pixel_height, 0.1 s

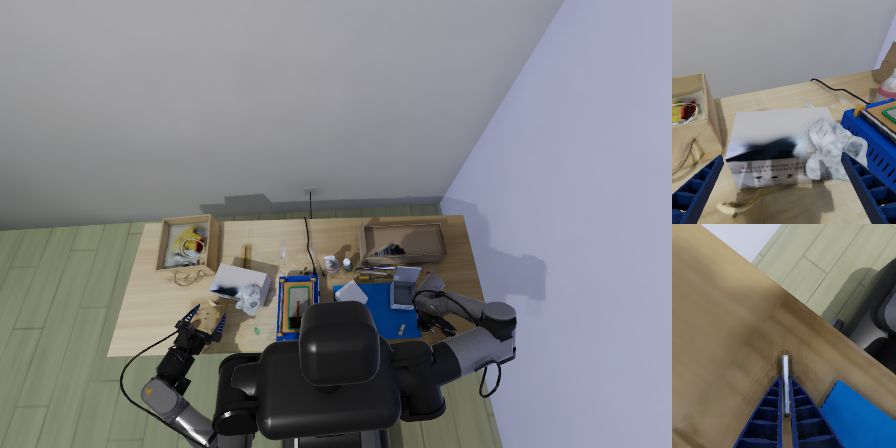R 381 1281 155, 27 91 -31, -74 0 -67, 5. L -458 1091 184, 29 27 92, 96 -1 -29, 101. Camera 1299, -1 90 44, 100 1 0

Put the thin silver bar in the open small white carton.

R431326038500500500495
